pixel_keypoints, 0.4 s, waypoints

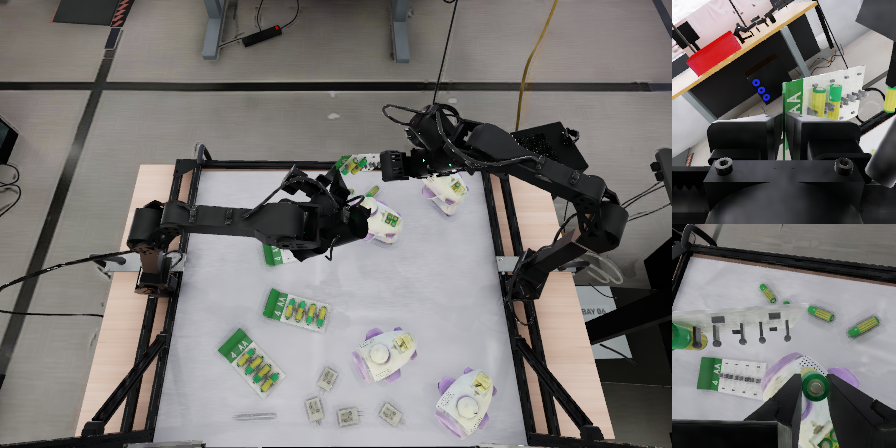R 136 -121 908, -51 6 86, 85 -12 51, 13. L -2 -111 828, 20 -78 59, 84 45 31, 1. Camera 1031, 1 -42 -91

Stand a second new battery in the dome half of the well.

R638413556614428576622428559 L486487500502424498496418501
